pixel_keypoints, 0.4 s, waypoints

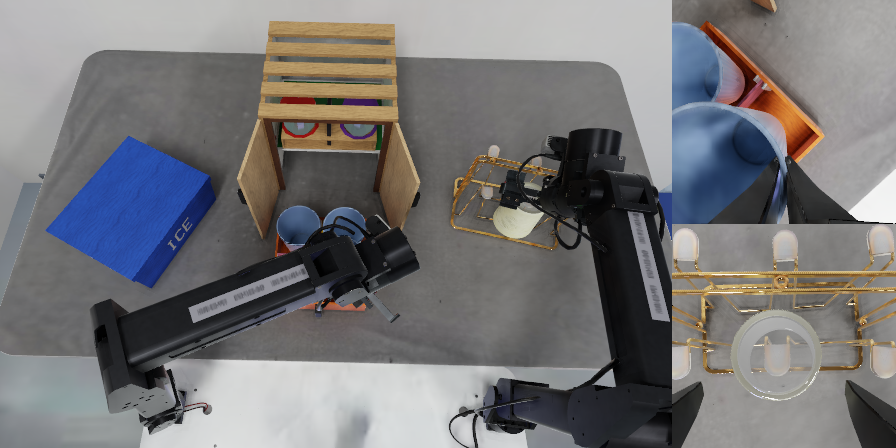R 357 -40 747, 12 -2 99, 96 24 -11, 86. L 36 90 712, 12 11 99, 68 72 -17, 4. Camera 855, 1 -40 -92

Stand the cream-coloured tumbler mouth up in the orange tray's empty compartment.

R725462521666456518728477517 L517584518526588516519577515
